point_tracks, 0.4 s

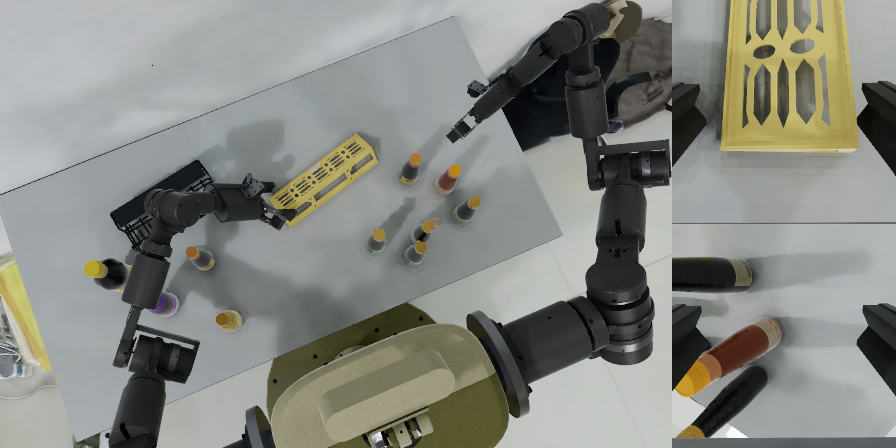R 273 -209 1410, -34 33 88, 64 -60 47, 78. L -121 -54 1513, 64 -5 77, 58 69 -44, 78. Camera 1503, 0 -18 -98
0: (493.4, 99.7, 1.304)
1: (449.8, 139.5, 1.387)
2: (474.7, 115.4, 1.433)
10: (244.7, 201.8, 1.421)
11: (295.1, 215.0, 1.491)
12: (272.2, 186.6, 1.534)

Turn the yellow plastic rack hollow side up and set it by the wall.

0: (491.8, 92.4, 1.312)
1: (447.8, 136.0, 1.382)
2: (466.1, 111.1, 1.438)
10: (246.6, 201.1, 1.426)
11: (296.7, 214.4, 1.497)
12: (273.8, 186.2, 1.540)
